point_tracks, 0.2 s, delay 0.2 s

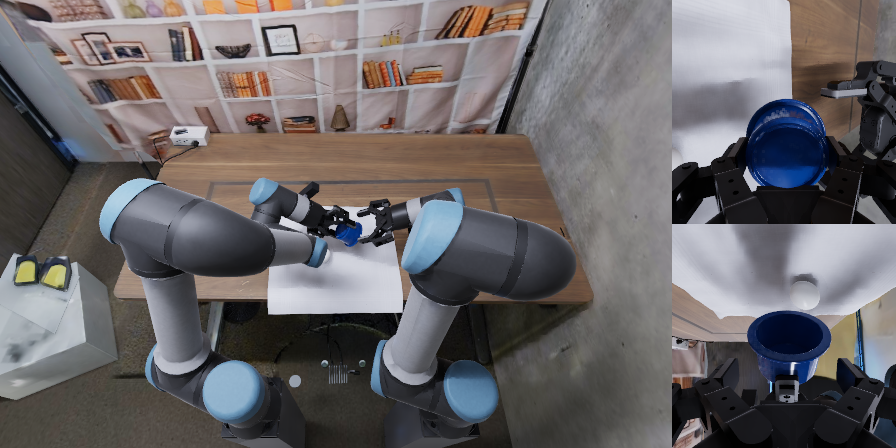R 71 9 1106, -90 25 36, 0 83 -56, 85. L 24 17 1119, 77 36 53, 64 -44 -63, 63. Camera 1062, -1 -57 -82
0: (398.4, 217.0, 1.063)
1: (359.2, 212.9, 1.136)
2: (360.6, 242.1, 1.077)
10: (312.2, 215.0, 1.055)
11: (353.3, 223.7, 1.092)
12: (335.3, 235.6, 1.145)

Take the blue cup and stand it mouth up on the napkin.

0: (384.8, 221.0, 1.079)
1: (346.9, 216.8, 1.152)
2: (347.6, 245.6, 1.092)
10: (312.2, 214.9, 1.055)
11: (348.8, 226.5, 1.105)
12: (339.4, 232.7, 1.132)
